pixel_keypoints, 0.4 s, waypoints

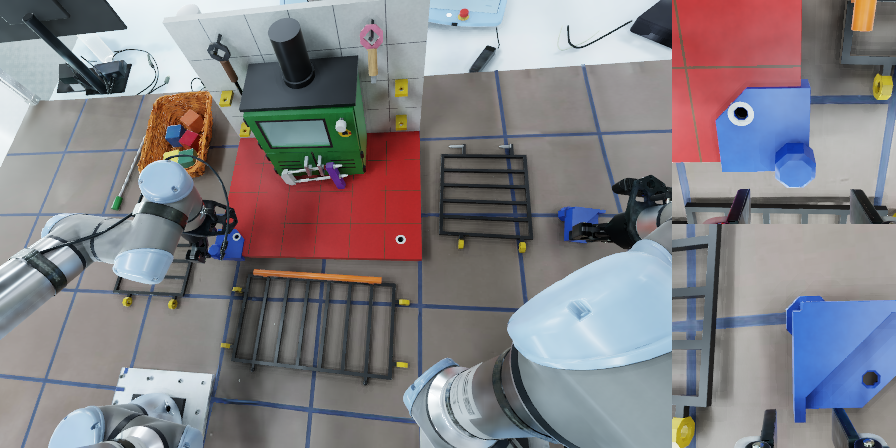R 553 27 805, -6 13 99, 99 11 4, 36. L -308 45 868, -9 37 93, -7 92 -37, 63. Camera 895, -16 -38 -91

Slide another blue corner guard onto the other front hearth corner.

R776513544722518538745522538 L361501500370550502377506498
